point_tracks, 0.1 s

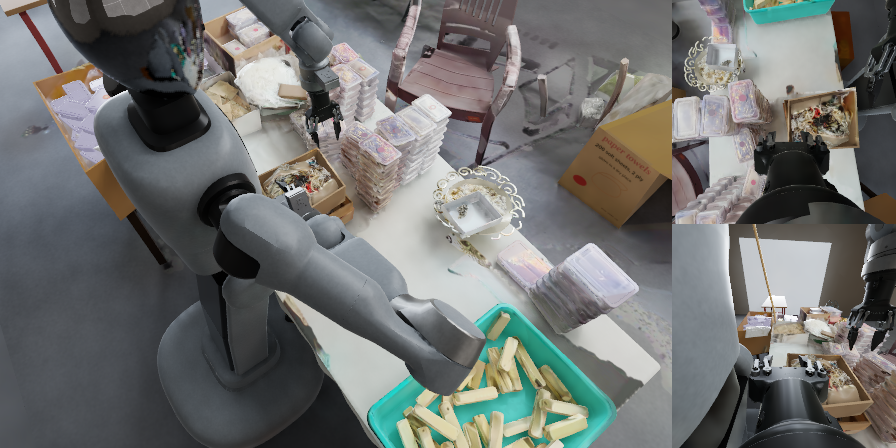R -178 -92 1170, -50 -42 76, 84 -46 30, 60. L -22 -229 1270, 13 66 74, -86 44 -24, 59. Camera 1220, 1 -54 -84
0: (286.5, 206.7, 1.079)
1: (253.2, 195.2, 1.158)
2: (280.5, 181.7, 1.182)
10: (321.4, 105.3, 1.182)
11: (315.6, 147.6, 1.261)
12: (340.2, 136.3, 1.280)

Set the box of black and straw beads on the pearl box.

0: (288.6, 205.9, 1.080)
1: (255.7, 194.3, 1.160)
2: (283.3, 180.8, 1.183)
10: (320.3, 106.2, 1.182)
11: (314.1, 148.6, 1.260)
12: (339.0, 137.4, 1.281)
